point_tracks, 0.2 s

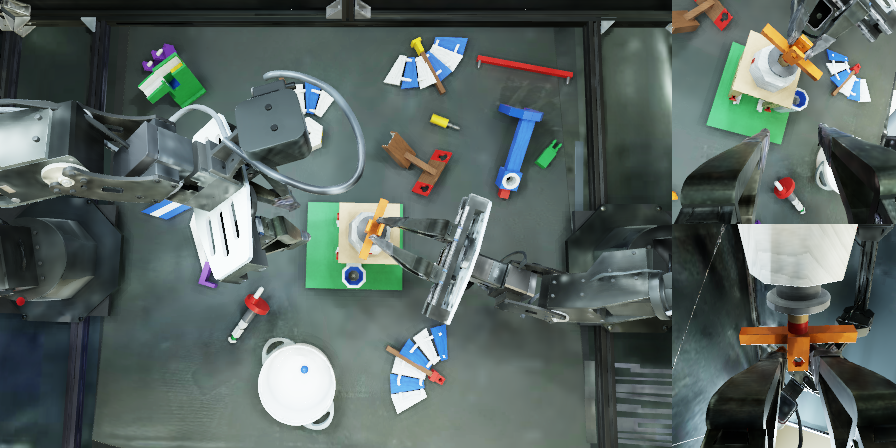R 54 8 478, -93 -36 5, -36 93 -8, 14. L -43 -3 434, 61 21 76, 27 85 -45, 34. Camera 694, -2 -9 -100
0: (479.9, 268.2, 0.473)
1: (387.4, 217.7, 0.479)
2: (377.3, 244.7, 0.477)
10: (196.7, 191.1, 0.343)
11: (301.0, 243.7, 0.422)
12: (289.6, 200.5, 0.446)

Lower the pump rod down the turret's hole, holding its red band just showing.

0: (478.8, 268.2, 0.477)
1: (385.4, 223.1, 0.484)
2: (379.4, 238.8, 0.482)
10: (196.7, 191.1, 0.343)
11: (301.0, 243.7, 0.422)
12: (289.6, 200.6, 0.446)
